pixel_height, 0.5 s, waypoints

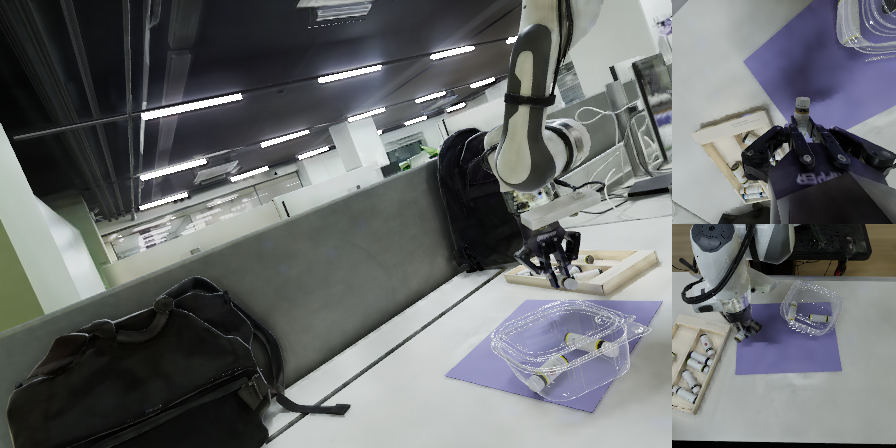R 375 328 761, 2 100 0, -100 2 2, 23. Camera 393, -2 6 100, 93 37 0

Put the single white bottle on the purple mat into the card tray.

R594247067500467501477
